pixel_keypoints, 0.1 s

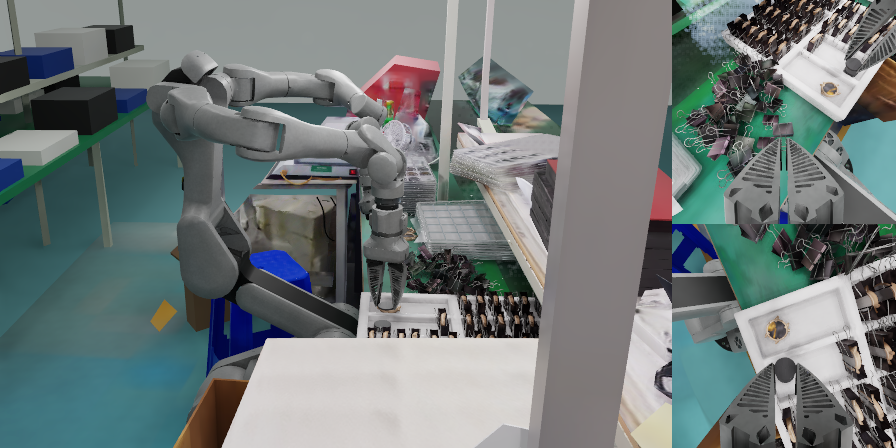R 120 184 1659, 2 94 34, 91 13 -38, 37. L 149 75 1905, 23 97 4, -80 21 -56, 8. Camera 816, 0 -94 -34

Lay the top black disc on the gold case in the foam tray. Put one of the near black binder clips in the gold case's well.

R552540520541605519560610521 L544477500551542501557540499
